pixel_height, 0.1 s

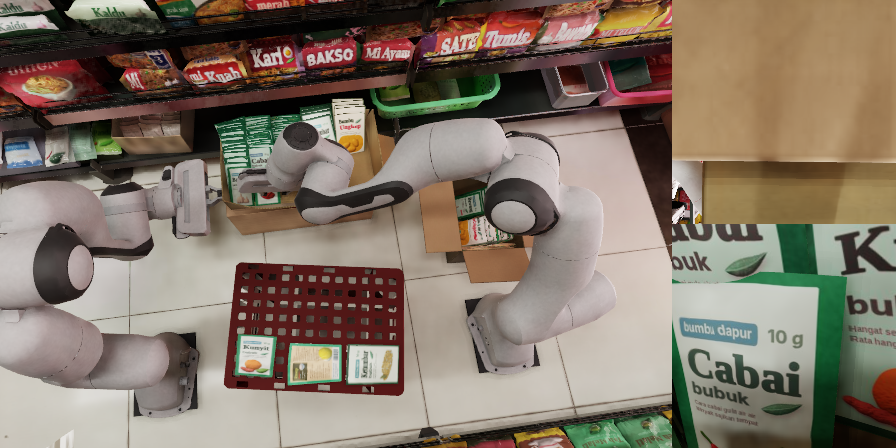R -161 1052 393, -32 95 -7, 93 33 17, 42. L -296 1043 381, 99 -3 13, -13 1 99, 0. Camera 1273, 0 96 28, 100 0 0

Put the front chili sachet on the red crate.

R274191220501500500501 L221195230500500500500
